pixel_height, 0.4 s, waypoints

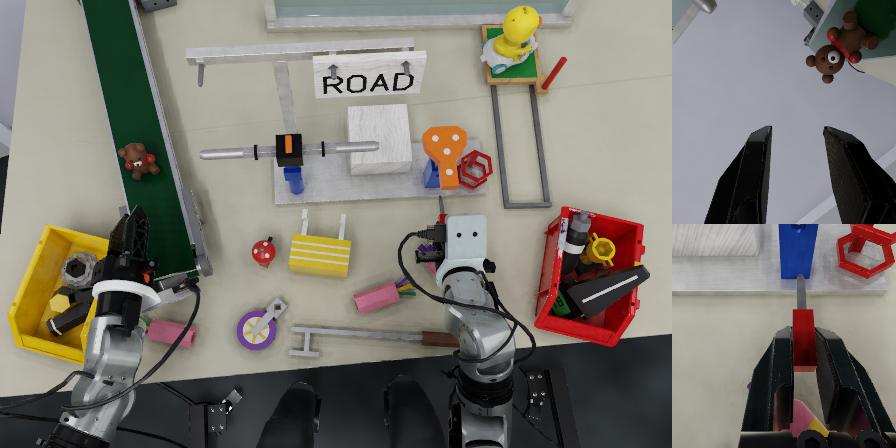R 158 770 222, -5 54 84, 100 0 6, 12. L -256 661 202, -4 16 99, -70 70 -14, 28. Camera 821, 0 96 28, 100 0 0

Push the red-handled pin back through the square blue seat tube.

R444216064505500500488 L132218160500500500499
